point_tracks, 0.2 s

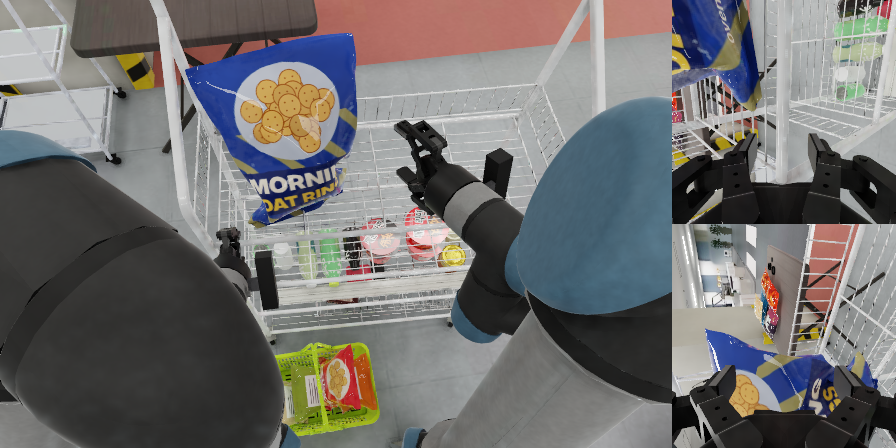R 107 -120 698, -47 -60 65, 15 68 72, 85. L -186 47 805, -10 -34 93, 8 93 35, 45. Camera 1651, 1 -42 -91
0: (448.9, 190.3, 0.619)
1: (400.5, 122.5, 0.660)
2: (402.8, 174.4, 0.736)
10: (227.6, 278.7, 0.693)
11: (239.3, 264.7, 0.817)
12: (233.6, 233.1, 0.794)

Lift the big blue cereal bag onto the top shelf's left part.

0: (448.7, 190.5, 0.620)
1: (400.4, 122.7, 0.660)
2: (402.7, 174.5, 0.736)
10: (227.8, 277.0, 0.698)
11: (239.4, 263.4, 0.822)
12: (233.8, 232.0, 0.799)
